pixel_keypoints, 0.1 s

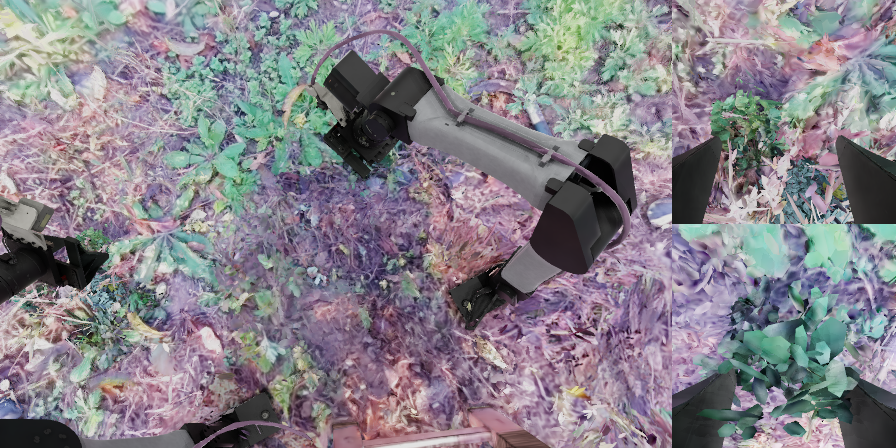R 64 -133 713, -19 0 98, 67 -73 13, 69. L -476 46 681, 25 -50 83, 95 30 -11, 86. Camera 940, -1 -17 -99

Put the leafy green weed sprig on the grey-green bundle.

R548374450507412446525390452 L193598458285547451233511454
